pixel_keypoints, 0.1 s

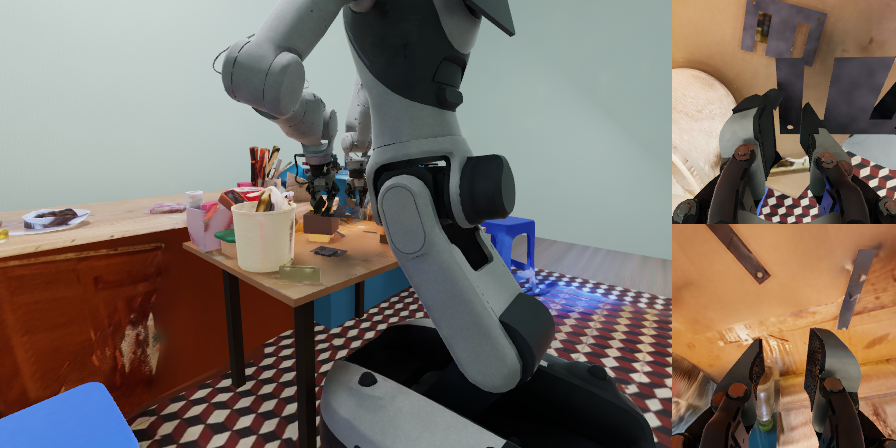R 83 -69 1370, 3 98 18, -89 11 -45, 30. L -31 -44 1018, 8 85 52, 96 8 -27, 13. Camera 352, 0 -97 -23

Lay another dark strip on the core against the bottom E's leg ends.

R521433505529478507517481497 L485420500493478502486477498
